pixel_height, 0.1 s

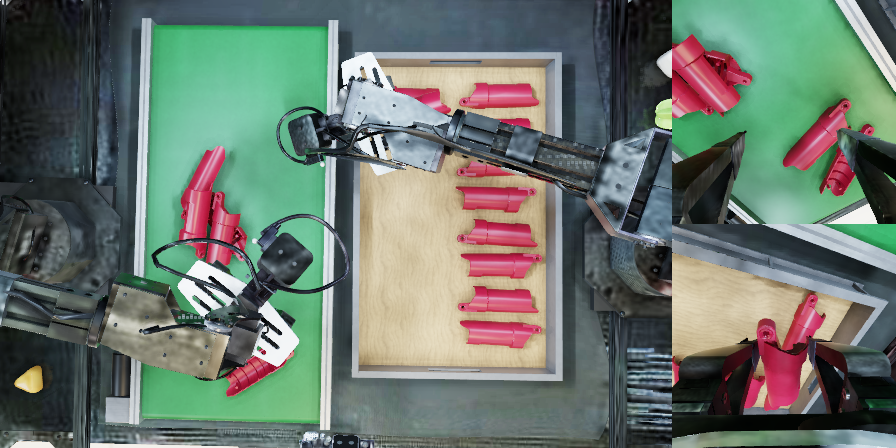R 53 780 176, 17 97 17, -29 -11 95, 40. L -134 727 -75, 1 99 13, 77 8 -63, 64. Camera 885, -3 100 3, 100 3 0

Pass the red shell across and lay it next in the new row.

R390120100495513497460 L250318152500508500501
